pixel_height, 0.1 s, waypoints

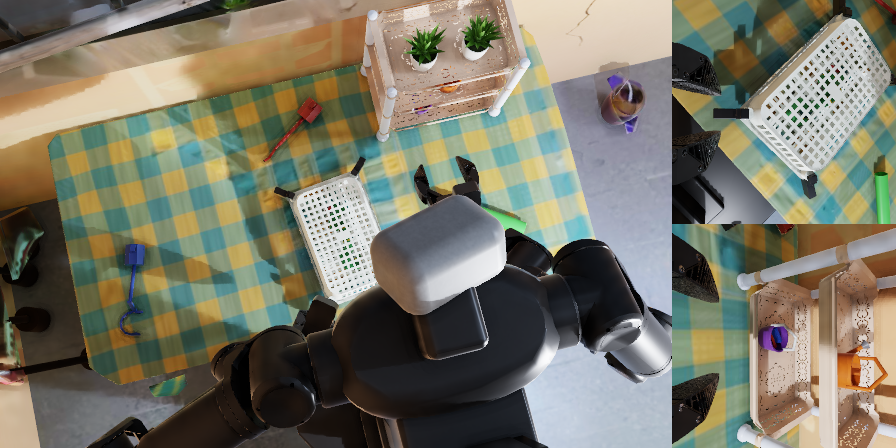R 218 1726 397, -19 52 83, 97 0 23, 72. L -28 1690 65, 19 88 43, 91 0 -42, 35. Camera 1798, 0 99 15, 100 0 0

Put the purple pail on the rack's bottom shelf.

done
